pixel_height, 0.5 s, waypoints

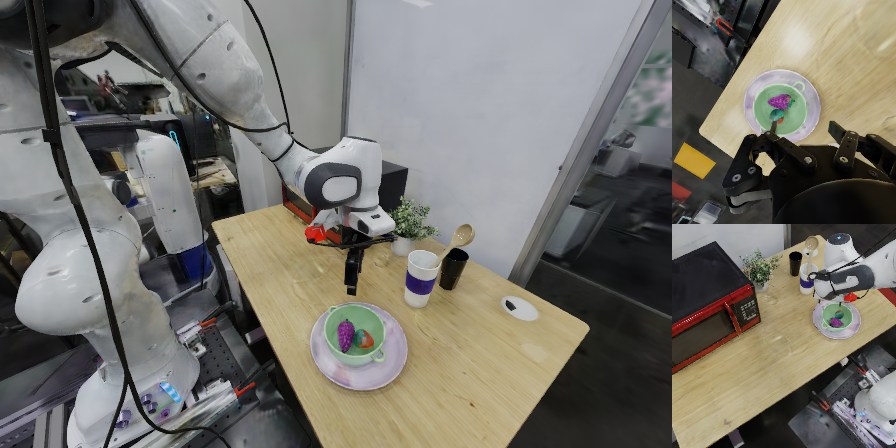R 46 450 475, -2 100 -10, 23 10 97, 88. Camera 606, 0 51 86, 100 0 0

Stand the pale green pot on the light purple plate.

R348282166500500501500
